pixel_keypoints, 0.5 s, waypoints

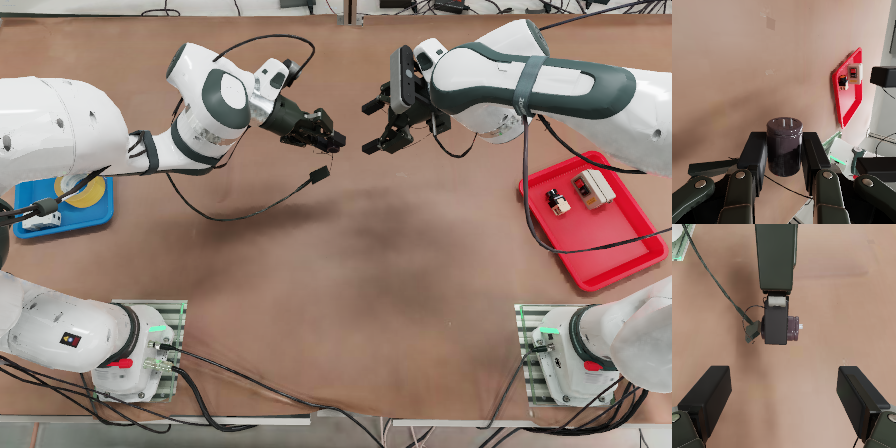R 62 -201 861, -68 22 70, 1 -95 31, 81. L -6 -182 901, 72 25 64, 69 -18 -70, 29. Camera 1033, -2 -31 -95

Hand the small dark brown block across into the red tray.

R567325506523388504523331502 L457345511502374523495379500
